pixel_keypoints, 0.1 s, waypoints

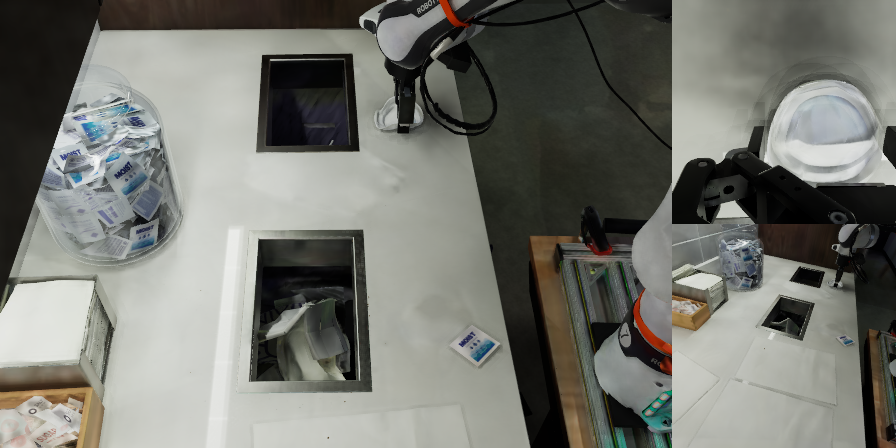R 122 -203 1322, 0 64 77, 1 77 -64, 88. Camera 901, 0 -64 -77

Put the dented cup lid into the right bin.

R569262501563310502568370500
